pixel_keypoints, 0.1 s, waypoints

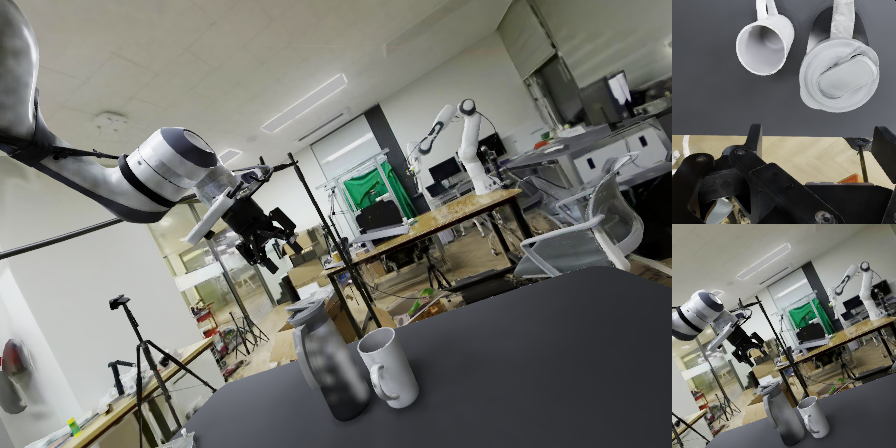R -105 83 543, 66 74 10, -70 57 43, 81. Camera 375, -44 -90 0

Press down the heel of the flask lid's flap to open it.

R411493482465537482434575485
